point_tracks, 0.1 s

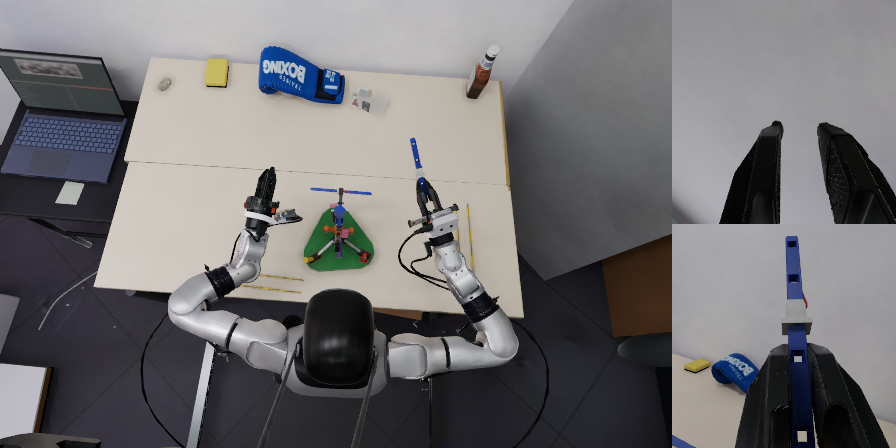R 182 -84 810, -33 -94 0, 94 -33 -2, 10. L -150 -115 862, 21 -97 10, -54 -3 84, 20. Camera 1079, 1 -33 -94
0: (441.4, 237.9, 0.810)
1: (415.7, 186.8, 0.811)
2: (429.0, 182.1, 0.810)
10: (256.7, 224.6, 0.850)
11: (265.8, 173.4, 0.878)
12: (272.7, 172.0, 0.845)

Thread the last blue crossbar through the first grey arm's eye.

0: (443.8, 237.3, 0.812)
1: (421.2, 185.2, 0.814)
2: (430.2, 182.1, 0.814)
10: (256.8, 224.7, 0.850)
11: (265.8, 173.4, 0.878)
12: (272.8, 172.0, 0.845)
